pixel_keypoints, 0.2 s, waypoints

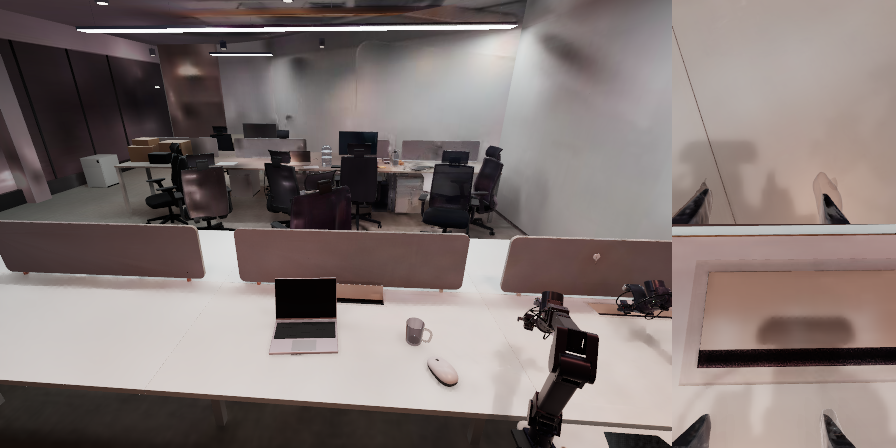R 1323 392 1429, 6 41 91, 100 4 -9, 53. L 775 399 1188, 33 46 82, 88 16 -44, 52. Camera 976, 0 -92 -38

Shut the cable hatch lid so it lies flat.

R814623482782629483800631484 L708645504713658506688648507
